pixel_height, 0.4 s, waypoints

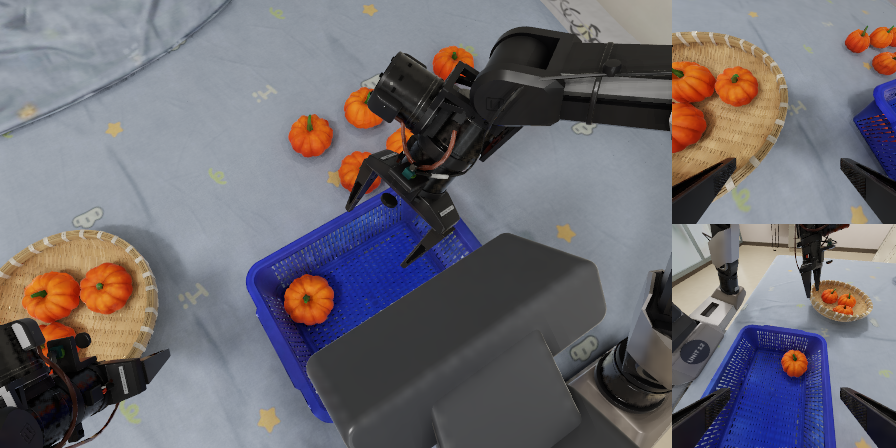R 55 508 191, -43 83 -37, -66 -1 75, 93. L -278 621 44, 11 91 41, 97 -19 15, 90. Camera 747, 0 93 37, 100 0 0

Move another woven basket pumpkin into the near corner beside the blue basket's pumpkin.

R380231239500500500501 L019352109497527535501
